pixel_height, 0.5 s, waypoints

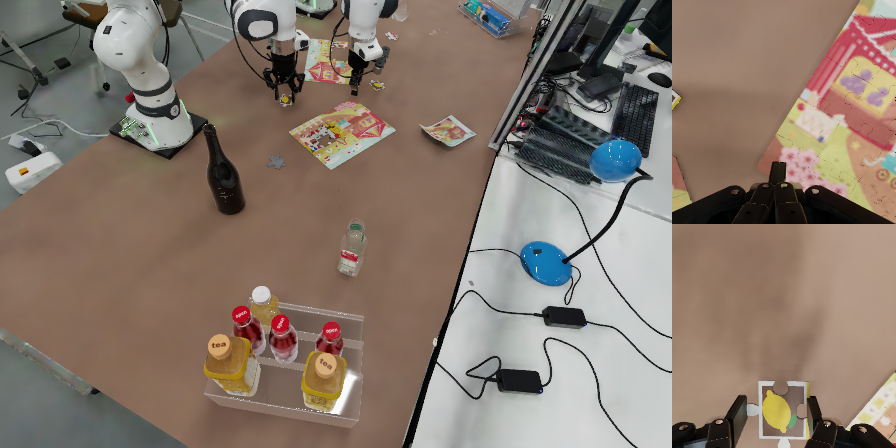R -130 809 1089, 0 100 0, 98 0 -18, 55. L 121 822 1159, 0 100 2, -27 2 -96, 0. Camera 873, 5 82 56, 100 -6 0

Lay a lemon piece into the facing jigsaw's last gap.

R315119057501557501460 L355100025500505500501
